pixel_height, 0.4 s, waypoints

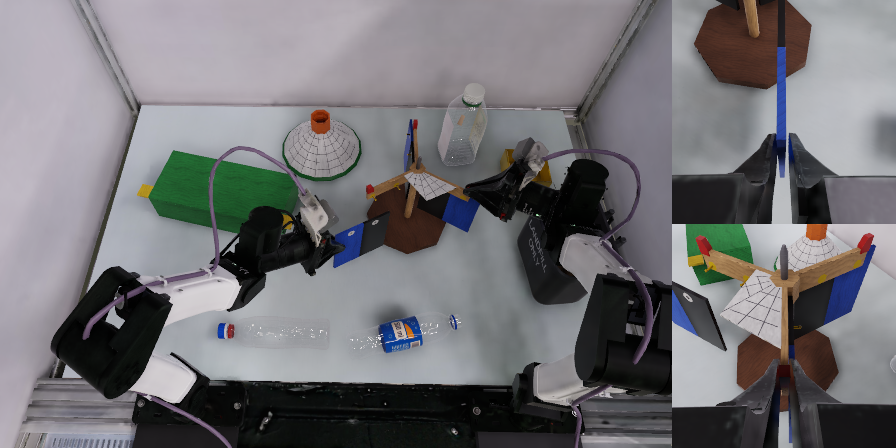R 250 781 541, -84 10 53, 53 0 85, 8. L 0 857 467, 84 29 46, 48 -2 -88, 5. Camera 983, -1 86 51, 100 1 0

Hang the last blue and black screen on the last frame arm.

R472189202500500500492 L343238140505502495495
